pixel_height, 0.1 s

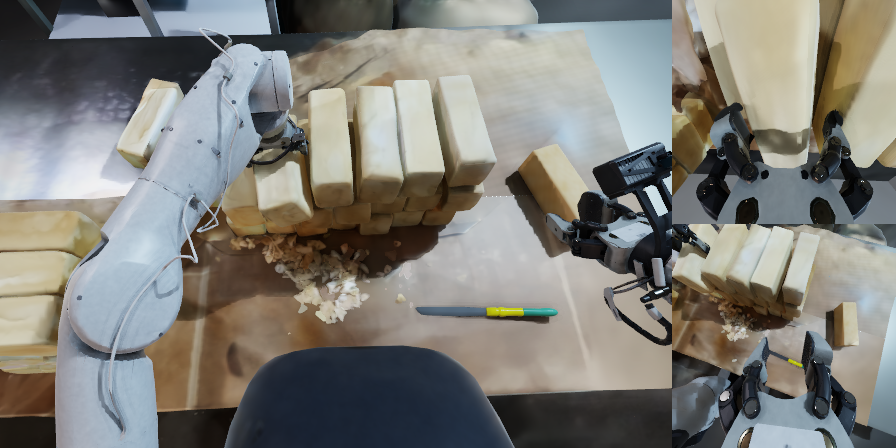R 320 478 220, -29 63 72, 92 -1 38, 48. L -117 641 428, -2 98 21, 99 0 12, 102. Camera 922, 0 92 39, 100 0 0

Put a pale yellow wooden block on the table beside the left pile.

R567214444500500500499 L277153281500500500501
